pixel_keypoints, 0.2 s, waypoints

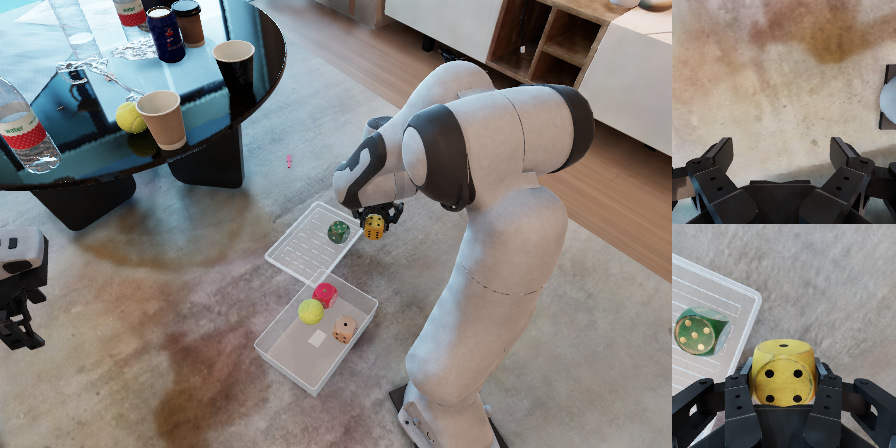R 102 3 1139, 1 65 76, 98 13 -12, 46. L -510 166 736, 1 65 76, 38 70 -61, 85. Camera 973, 0 -65 -76

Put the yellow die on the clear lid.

R532449508525497503535497510
